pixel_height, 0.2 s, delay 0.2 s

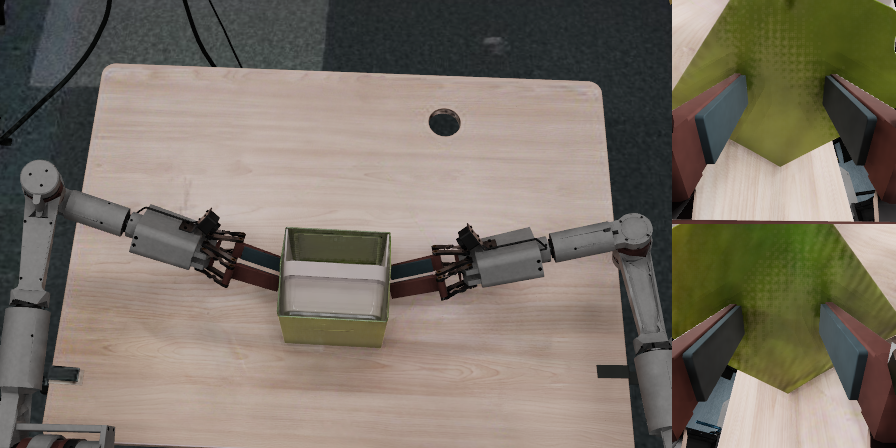R 83 1126 401, -97 20 -14, 5 71 70, 49. L -83 1121 410, 94 21 -26, -4 -70 -71, 50. Camera 1205, 0 92 39, 100 0 0

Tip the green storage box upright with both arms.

R397277089507500499501 L275269093506500500499
